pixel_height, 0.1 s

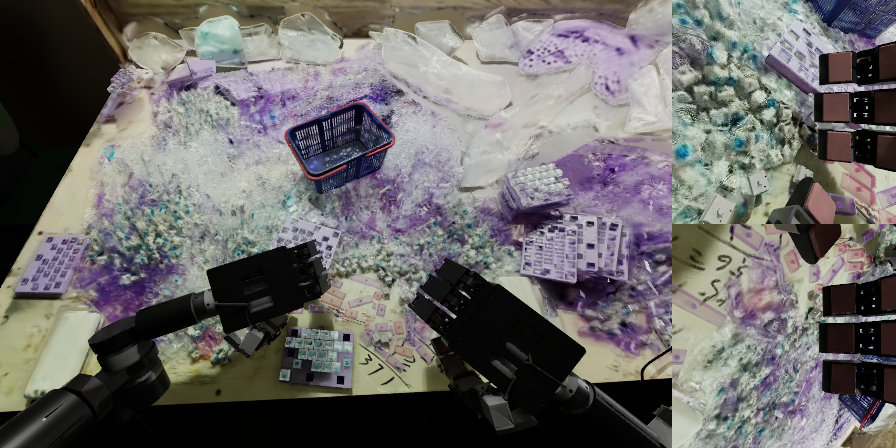R 177 513 118, -85 53 -2, -9 -11 99, 36, tips -23 92 161, -34 129 158, -38 149 132, -36 167 106. L -69 584 195, 68 66 -31, -46 5 -89, 33, tips -21 -99 156, -32 -131 149, -40 -150 124, -38 -169 98. Camera 619, 1 85 53, 100 -2 0

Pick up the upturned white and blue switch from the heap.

R433323105500500500499t500500500i500500500m500500500 L299292034500500500499t500500500i500500500m500500500
